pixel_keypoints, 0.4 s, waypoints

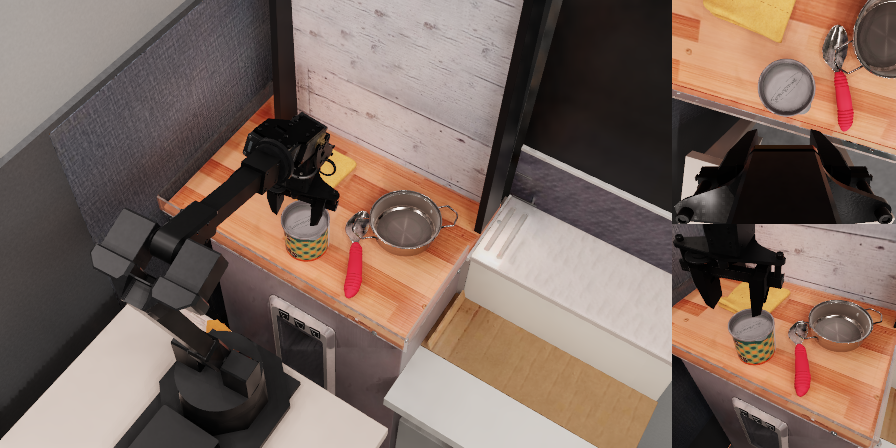R -49 -20 1057, -7 52 85, 95 31 -11, 44. Camera 980, 0 -58 -81

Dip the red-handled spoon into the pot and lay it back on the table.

R488444501467512503510534499
